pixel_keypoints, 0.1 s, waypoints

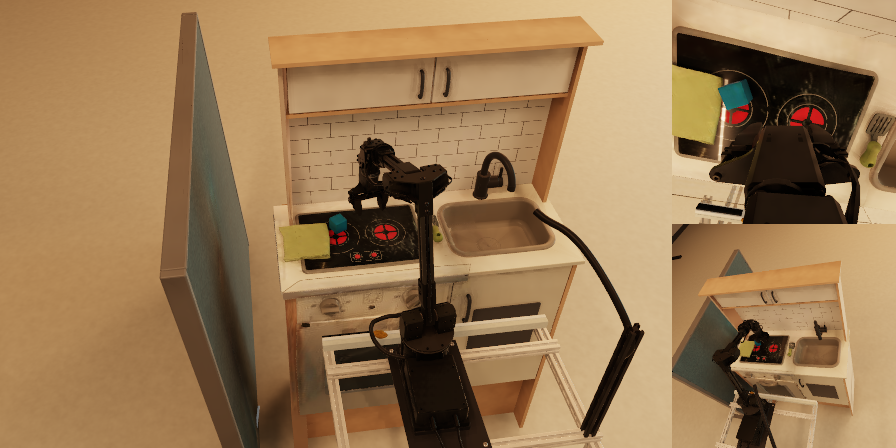R 73 -39 1467, -1 72 69, 94 -23 25, 49. Camera 1094, 0 -74 -67

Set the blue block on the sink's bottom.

R501407505486479501516463506
